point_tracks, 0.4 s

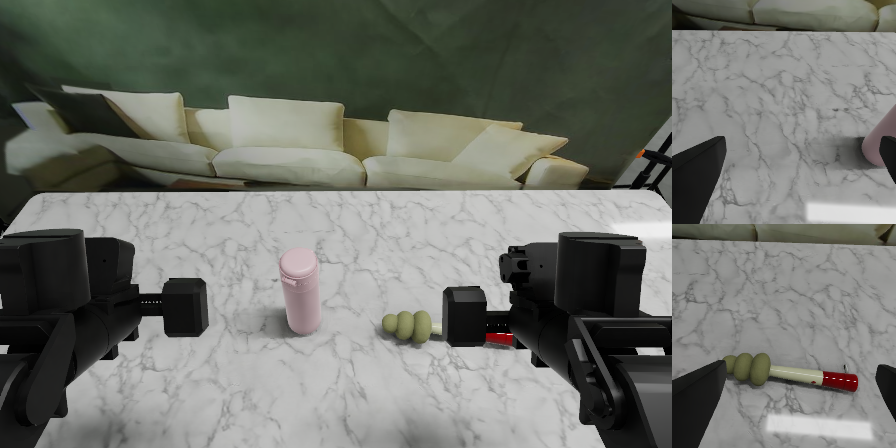R 211 93 506, 0 -11 99, 100 -1 0, 86. L -238 84 511, 0 -15 99, 100 -1 0, 85. Camera 707, 0 -68 -73
0: (554.8, 333.7, 0.386)
1: (461.0, 298.3, 0.506)
2: (544.5, 297.4, 0.506)
10: (93.9, 327.4, 0.393)
11: (191.2, 288.8, 0.511)
12: (109.0, 289.9, 0.512)

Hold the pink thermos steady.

0: (554.8, 333.7, 0.386)
1: (460.9, 298.3, 0.506)
2: (544.5, 297.4, 0.506)
10: (134.8, 314.6, 0.450)
11: (218.8, 279.7, 0.564)
12: (146.8, 276.3, 0.571)
